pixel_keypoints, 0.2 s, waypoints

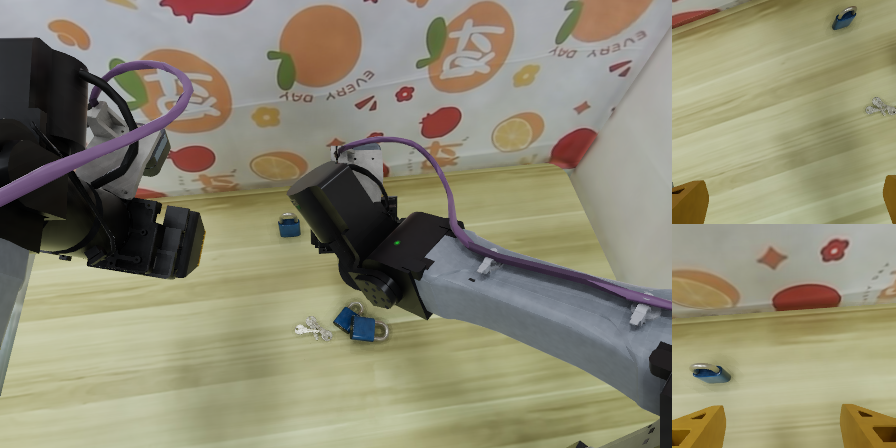R 20 -20 660, -6 -32 94, 100 -4 5, 53. L -195 14 490, 2 16 99, 99 16 -5, 83. Camera 695, 0 -54 -84

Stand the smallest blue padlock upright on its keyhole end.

R598521431546494452607489450 L336493610409566576334507585
